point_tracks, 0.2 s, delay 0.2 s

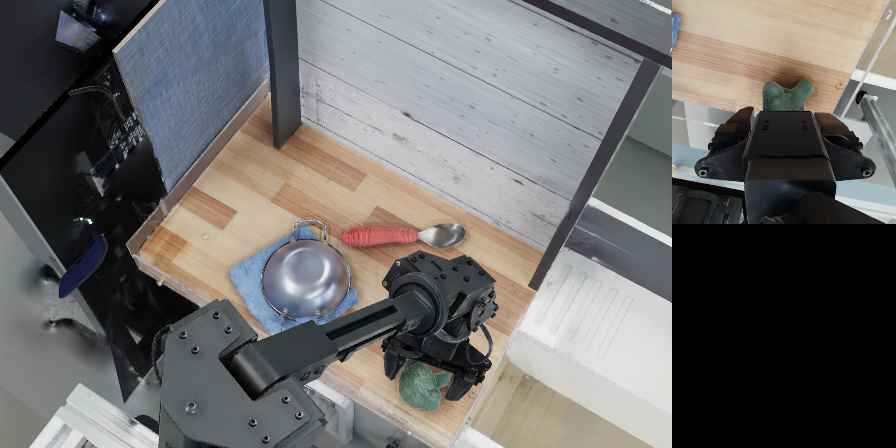R 86 146 833, -14 62 77, 94 33 -9, 51. Camera 858, 0 -45 -89
0: (455.7, 307.9, 0.740)
1: (390.0, 362.3, 0.836)
2: (459.3, 387.3, 0.830)

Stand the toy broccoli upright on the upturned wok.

0: (451.1, 320.0, 0.754)
1: (386.6, 371.8, 0.850)
2: (454.7, 397.2, 0.844)
